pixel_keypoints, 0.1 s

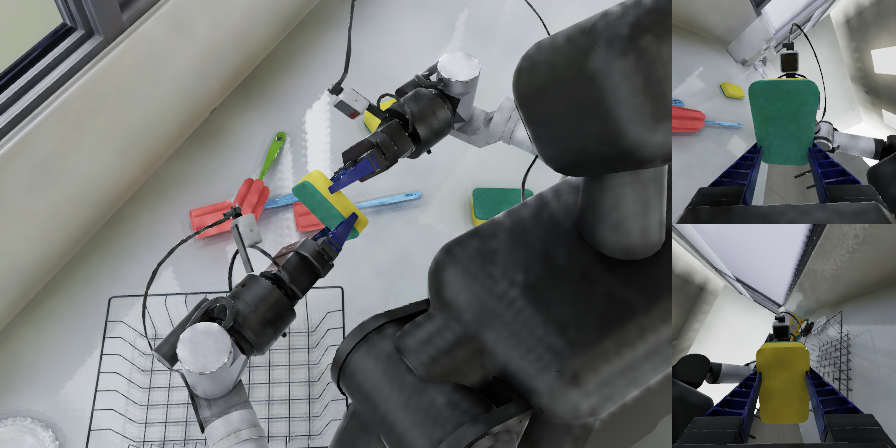R -21 -43 990, -77 51 -40, -38 14 91, 57. L 11 -7 998, 58 -70 43, 43 -18 -88, 59. Camera 1070, 0 -52 -85

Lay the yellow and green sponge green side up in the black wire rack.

R547397500493450510479460490 L457584500515488513500498487
